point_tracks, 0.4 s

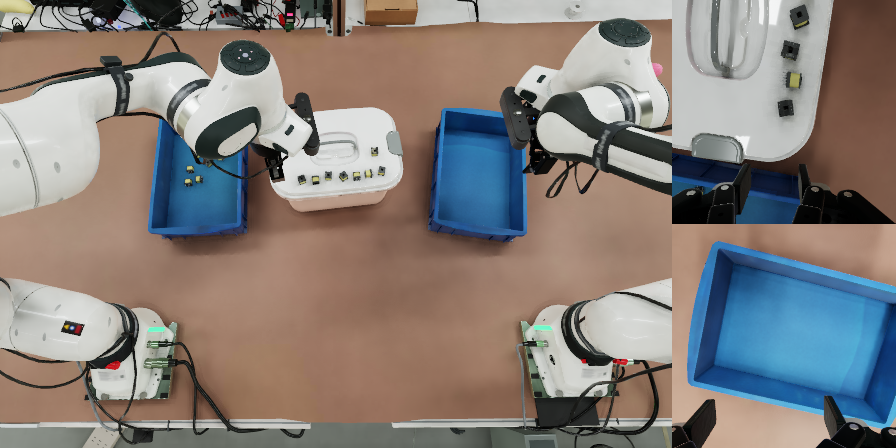R 418 -157 909, 1 34 94, -12 -93 34, 90. L -134 -127 898, -2 31 95, 23 93 -30, 44. Camera 1040, -1 -35 -94
0: (546.4, 124.0, 0.796)
1: (527.5, 176.1, 0.890)
2: (514.3, 133.7, 0.927)
10: (268.6, 139.9, 0.784)
11: (279.0, 180.1, 0.889)
12: (273.7, 154.7, 0.908)

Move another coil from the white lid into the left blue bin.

0: (546.3, 124.1, 0.796)
1: (527.4, 176.2, 0.890)
2: (514.2, 133.8, 0.927)
10: (289.9, 137.3, 0.793)
11: (299.2, 179.1, 0.894)
12: (292.9, 154.7, 0.916)
